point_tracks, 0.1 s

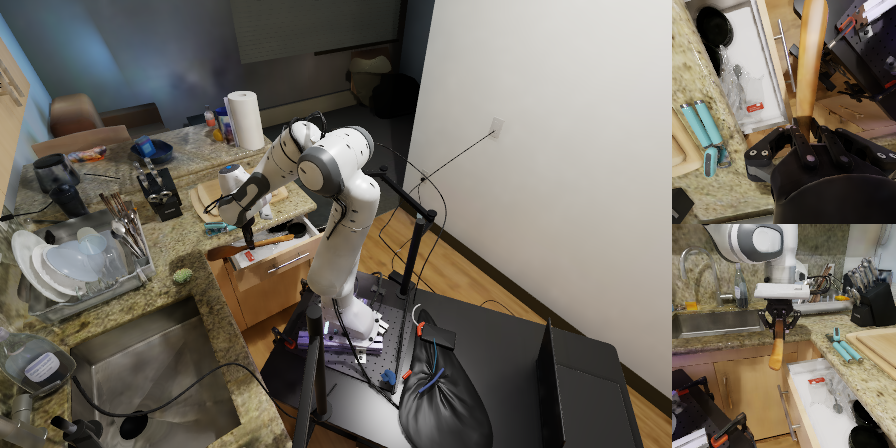R -331 81 1230, 3 75 66, 31 62 -72, 27. Camera 1134, 0 -74 -67
0: (244.7, 221.4, 1.151)
1: (250.7, 240.7, 1.247)
2: (252.1, 248.8, 1.213)

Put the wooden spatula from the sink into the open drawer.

0: (258.2, 208.1, 1.214)
1: (262.3, 229.3, 1.301)
2: (263.7, 232.3, 1.288)
